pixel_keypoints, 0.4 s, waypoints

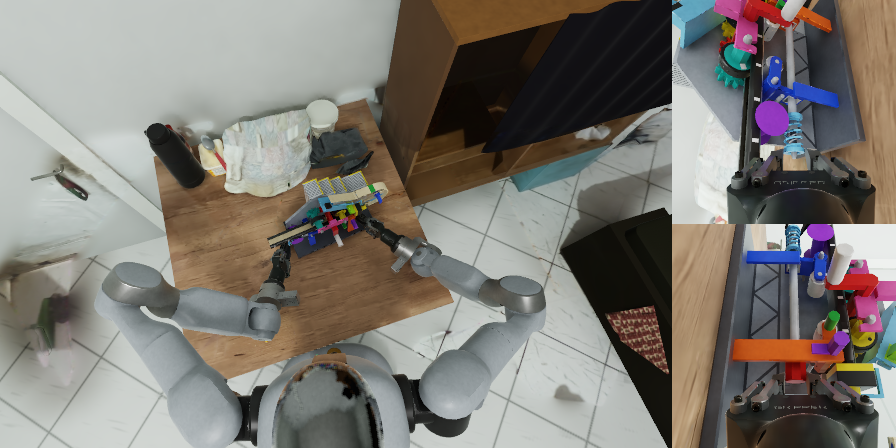R 61 -35 1277, -81 -56 19, 0 -32 -95, 24. L -161 68 1234, 14 -67 73, 20 74 64, 27. Camera 1264, -1 -36 -93

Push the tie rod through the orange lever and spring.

R546514499517487490517483508 L444570501454533494452527508
